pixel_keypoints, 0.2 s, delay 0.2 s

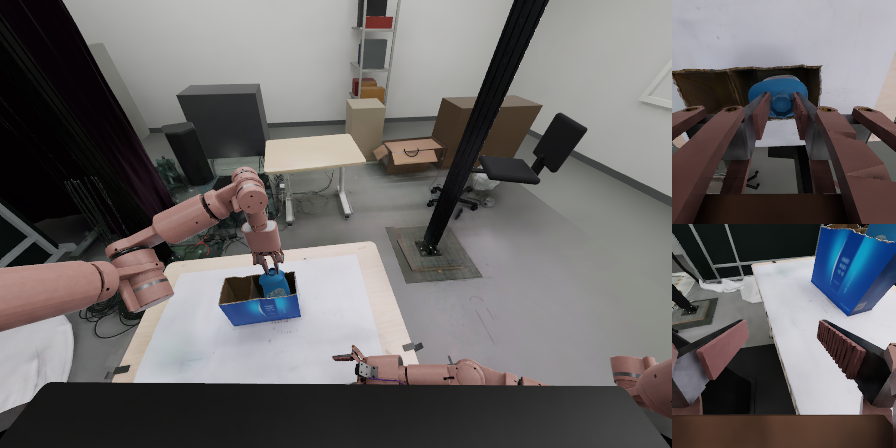R -10 404 610, -86 27 44, 16 -66 73, 74. L -203 145 727, -1 74 67, 100 -5 7, 25. Base. Camera 834, 1 -74 -68

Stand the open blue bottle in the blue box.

R538726500493760495499695505 L431542533441577528434578531 B500500500
